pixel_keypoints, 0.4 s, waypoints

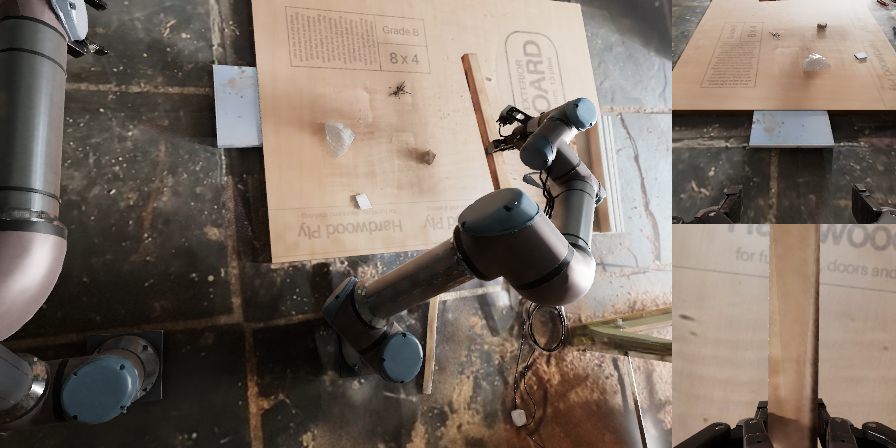R 482 -225 1243, -30 10 95, -94 17 -31, 40. L -441 -368 779, 36 8 93, 10 99 -12, 88. Camera 1122, 28 -14 -95

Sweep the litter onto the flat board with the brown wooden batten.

R642362434619383436613381446 L206157500271253500270175500
